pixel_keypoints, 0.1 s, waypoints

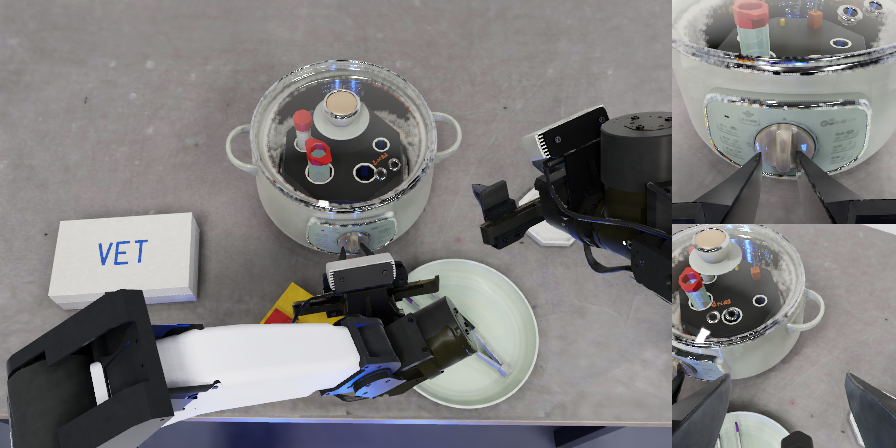R 180 -48 613, -35 -31 89, 89 -40 21, 71. L 22 37 731, -17 -60 78, 98 -16 10, 21. Camera 754, 0 -47 -88

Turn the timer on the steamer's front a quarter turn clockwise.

R759474492634449491711396492 L540651498532543498510548501
